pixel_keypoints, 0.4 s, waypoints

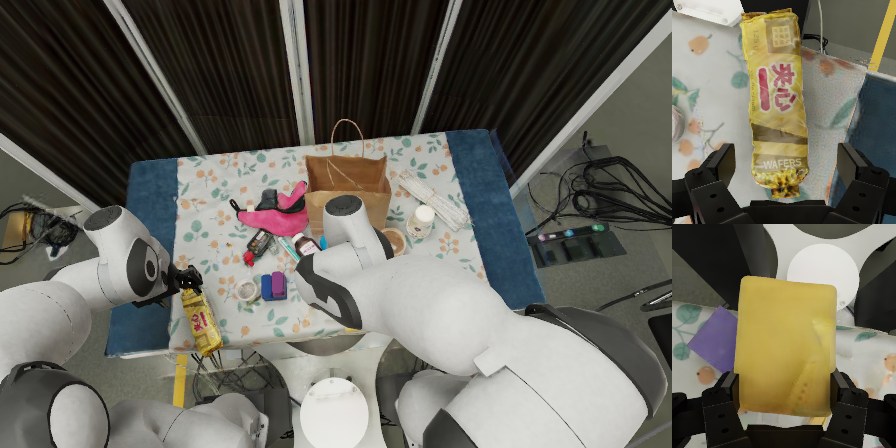R 42 182 941, 9 67 74, -97 24 -10, 56. L -386 183 950, 12 60 79, -92 36 -13, 73. Camera 1045, -2 -39 -92

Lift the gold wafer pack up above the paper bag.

R574546522583583519558591523 L344604570348651556383624559
